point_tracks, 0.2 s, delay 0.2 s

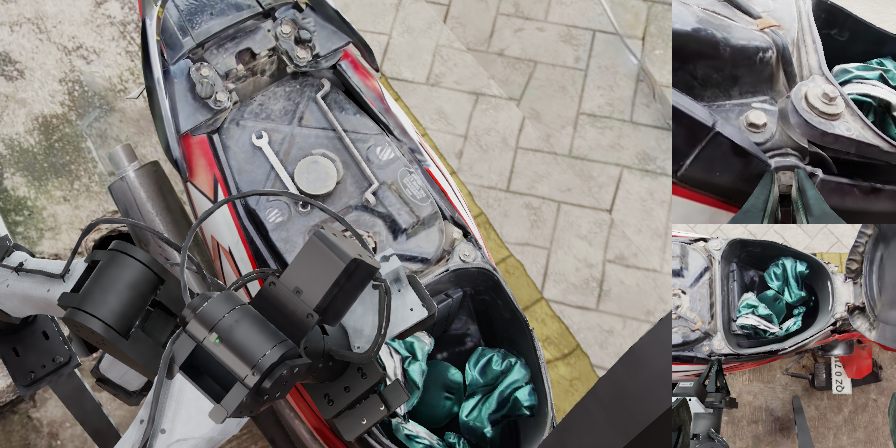R 26 121 968, 42 16 89, 52 76 -38, 98. L -55 161 1349, 83 -27 49, 53 64 -55, 10. Camera 1444, 0 -44 -90
0: (305.6, 348.0, 0.861)
1: (330.9, 304.1, 0.991)
2: (398.4, 407.5, 0.946)
10: (210.7, 380.6, 1.290)
11: (299.1, 357.1, 1.340)
12: (287.2, 340.7, 1.357)

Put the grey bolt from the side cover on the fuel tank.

0: (305.5, 348.1, 0.861)
1: (330.9, 304.1, 0.991)
2: (398.4, 407.6, 0.945)
10: (205.7, 380.1, 1.288)
11: (293.5, 353.1, 1.337)
12: (285.8, 347.8, 1.354)
